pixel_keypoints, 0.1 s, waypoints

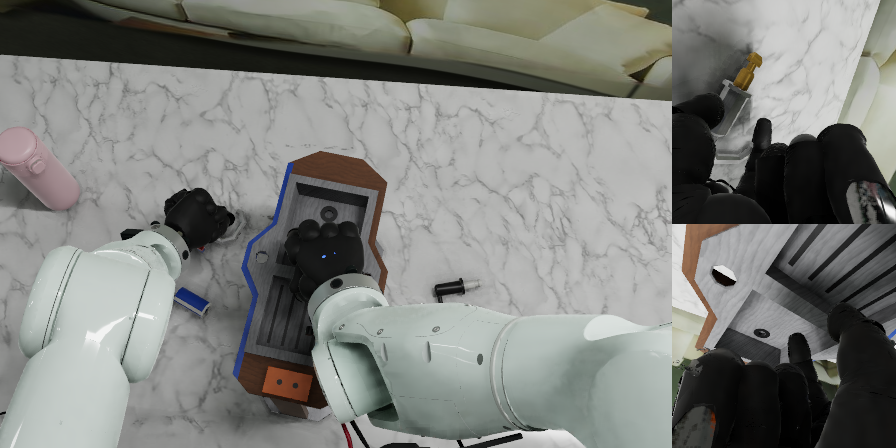R -34 57 897, -52 27 81, -14 91 -40, 33, tips 11 -127 190, 10 -167 187, -10 -138 116, 10 -132 107, 20 -121 92. L -232 -6 1151, -21 20 96, 56 -78 28, 40, tips -9 130 194, -5 180 199, -10 135 108, 3 134 100, 19 124 93. Camera 1122, 0 -34 -94

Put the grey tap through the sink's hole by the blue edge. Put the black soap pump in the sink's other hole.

R557514474506527480502591477t500500500i500500500r500500500 L360471499371473500346518499t501500500i501499500
